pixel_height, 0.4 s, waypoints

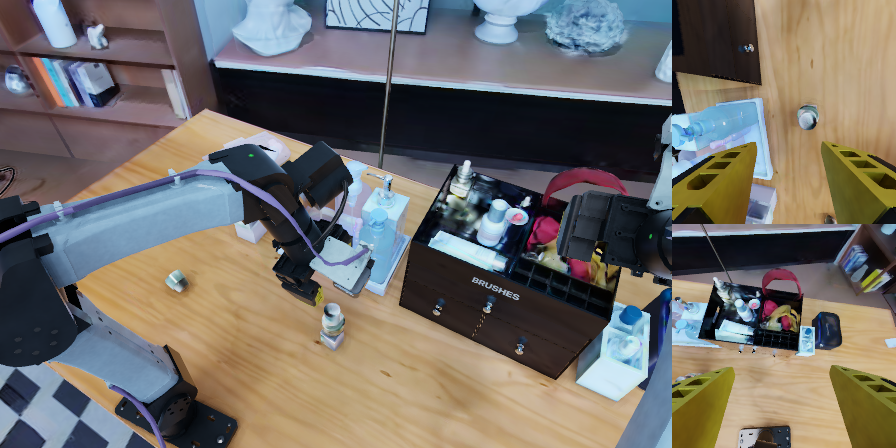R 304 314 272, 32 71 62, 92 -7 -39, 93. L -10 526 387, 36 93 7, -52 27 -81, 61. Camera 705, 0 72 69, 100 0 0

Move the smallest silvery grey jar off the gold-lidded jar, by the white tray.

R636244391500500500501 L328298140491509512499
